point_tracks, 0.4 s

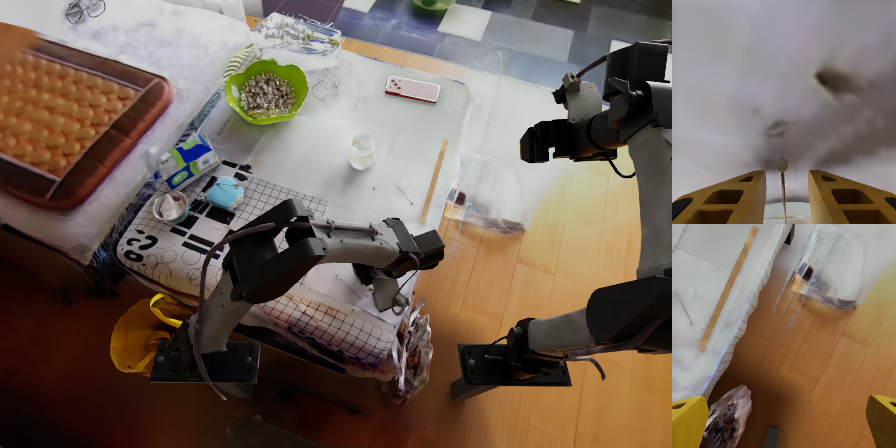R 391 -135 714, -3 0 100, 100 -6 3, 81. L 71 95 908, -19 13 97, -91 34 -22, 19. Camera 849, 0 -50 -87
0: (599.7, 133.3, 0.594)
1: (525.7, 150.1, 0.713)
2: (580.5, 147.3, 0.716)
10: (383.1, 263.8, 0.791)
11: (359.5, 268.6, 0.904)
12: (374.9, 262.3, 0.912)

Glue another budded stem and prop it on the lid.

0: (562.7, 132.3, 0.651)
1: (500.7, 150.7, 0.767)
2: (544.9, 145.5, 0.774)
10: (384.9, 254.1, 0.750)
11: (366.4, 260.2, 0.867)
12: (383.0, 252.5, 0.871)
